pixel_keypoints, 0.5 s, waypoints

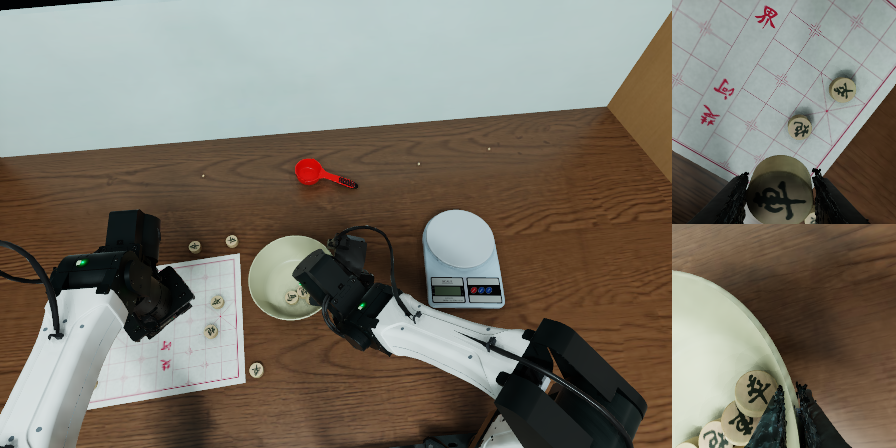R -1 94 767, -14 -19 97, 98 14 16, 7. L -279 147 682, -9 36 93, 74 -60 30, 25. Camera 813, -2 -50 -87

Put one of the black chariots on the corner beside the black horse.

R509610500494573501504576499 L201745520258735514233752522
